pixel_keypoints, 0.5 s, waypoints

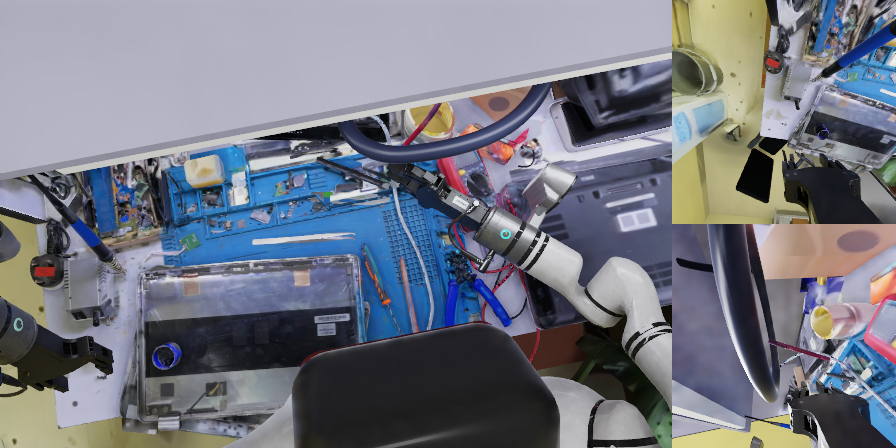R 87 -73 765, -84 -52 16, 3 26 97, 24. L -314 184 672, 13 50 86, 93 -36 7, 53. Camera 850, 0 -16 -99

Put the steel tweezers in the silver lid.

R603475477524416516523457502 L186678501277704501218741501
